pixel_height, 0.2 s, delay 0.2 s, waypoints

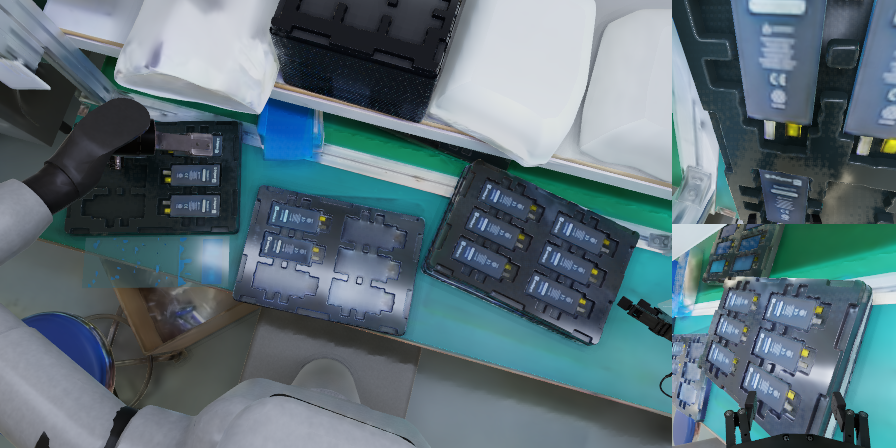R 515 876 23, -49 62 62, 77 64 -4, 71. L -439 956 339, -44 86 23, -1 26 -97, 53. Camera 998, 0 98 19, 100 0 0

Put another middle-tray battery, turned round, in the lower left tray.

R637306122500499500500 L125147061488529498501
